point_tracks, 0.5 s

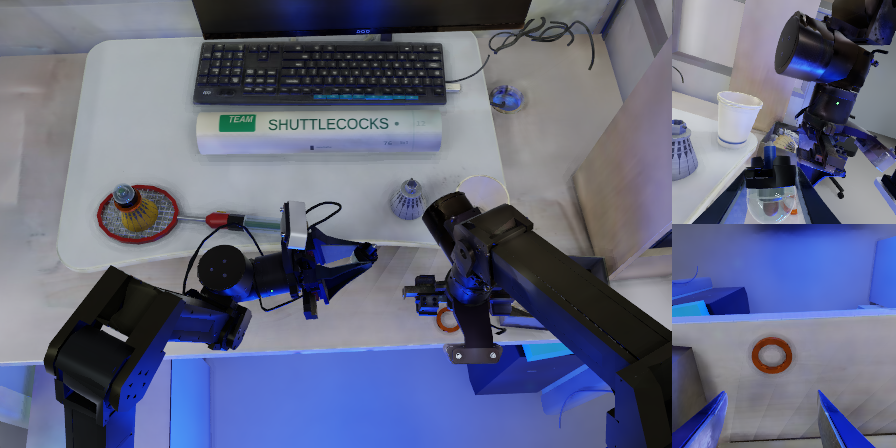R 173 120 876, 0 44 90, -100 0 0, 59. L 34 46 828, 98 -21 -6, 11 70 -71, 32. Camera 909, -1 -43 -90
0: (471.3, 277.1, 0.769)
1: (482.4, 307.0, 0.876)
2: (427.7, 307.0, 0.877)
10: (276.0, 275.1, 0.834)
11: (363.7, 271.6, 0.809)
12: (358.5, 243.6, 0.846)

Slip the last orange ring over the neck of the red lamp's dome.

0: (466.8, 288.7, 0.806)
1: (478.5, 316.3, 0.913)
2: (425.5, 316.2, 0.914)
10: (276.0, 275.1, 0.834)
11: (362.1, 262.8, 0.821)
12: (360.1, 252.0, 0.835)
